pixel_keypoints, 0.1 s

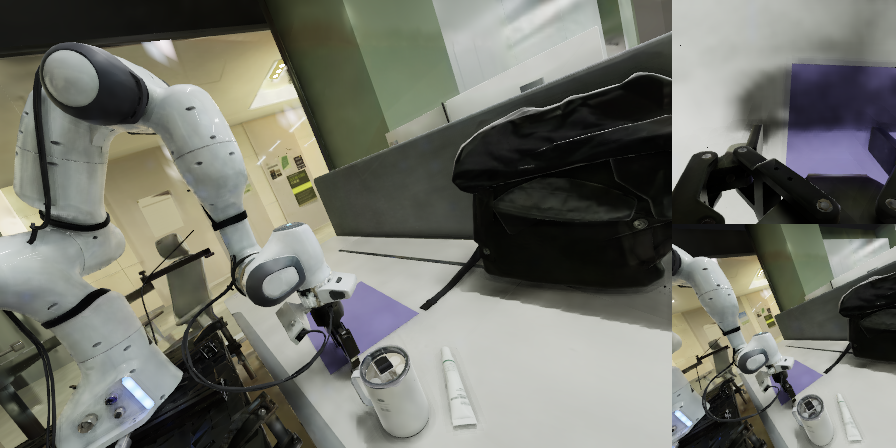R 28 313 640, 37 90 25, -40 -9 91, 88. Camera 419, -38 -90 -19

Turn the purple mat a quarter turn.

R491634534520715529499677535
